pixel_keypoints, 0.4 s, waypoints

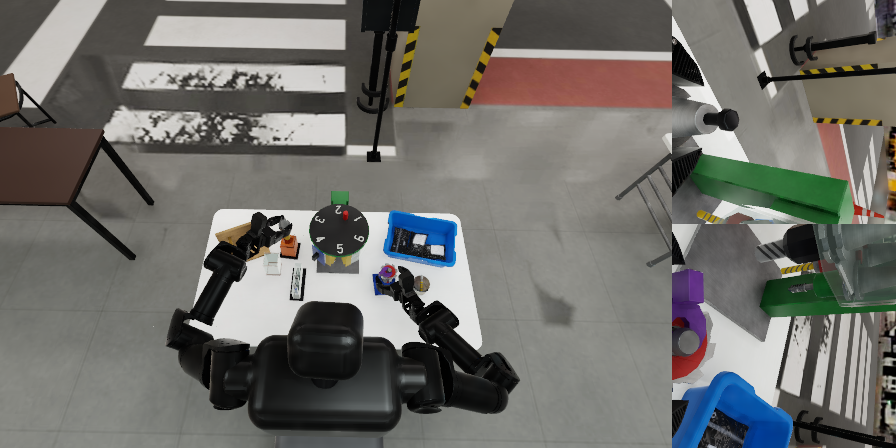R 205 191 1440, -38 -50 78, 91 -35 22, 94. L -206 -5 1431, 55 -40 73, 79 53 -30, 48. Camera 1473, 1 -51 -86

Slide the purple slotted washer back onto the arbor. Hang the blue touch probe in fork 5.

R564594504538572505559559502 L429517500455504501445493499
